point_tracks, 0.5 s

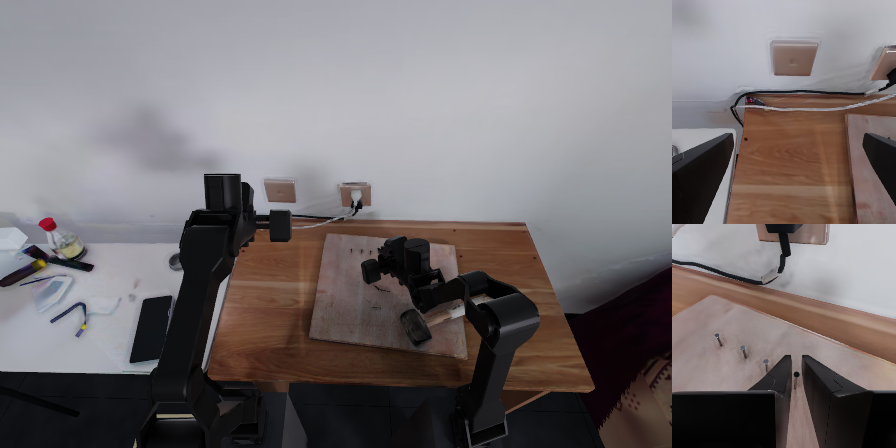R 129 75 957, -38 -36 85, 91 -32 27, 7. L -180 -9 732, 2 -17 99, 100 1 -1, 86. Camera 838, 0 -63 -77
0: (405.3, 270.9, 0.855)
1: (377.6, 252.3, 0.954)
2: (386.0, 249.0, 0.961)
10: (235.8, 230.5, 0.614)
11: (277.3, 220.3, 0.732)
12: (228.4, 219.7, 0.733)

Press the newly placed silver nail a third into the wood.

0: (404.8, 269.6, 0.857)
1: (378.3, 250.7, 0.957)
2: (384.5, 248.3, 0.962)
10: (235.8, 230.5, 0.614)
11: (277.3, 220.2, 0.731)
12: (228.4, 219.7, 0.733)
